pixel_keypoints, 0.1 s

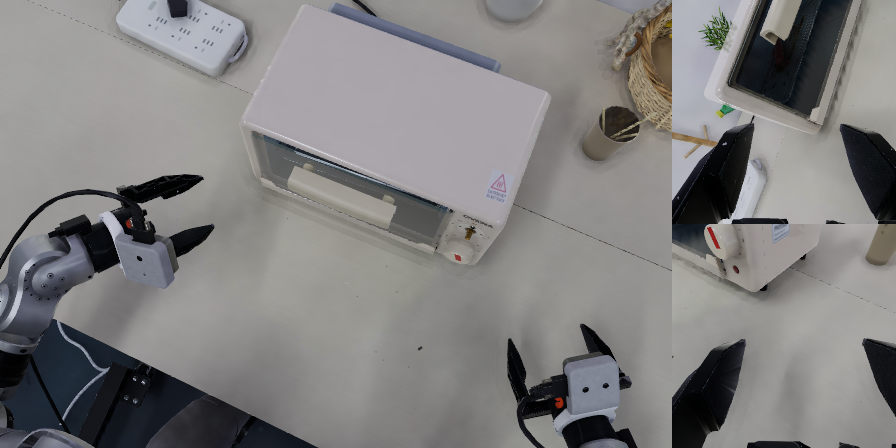R 245 134 750, -15 -74 65, 98 -20 1, 82. L -154 -20 732, 80 -38 46, 8 83 55, 61. Camera 822, 0 -32 -95

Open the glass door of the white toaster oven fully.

L287540496395512489388441481
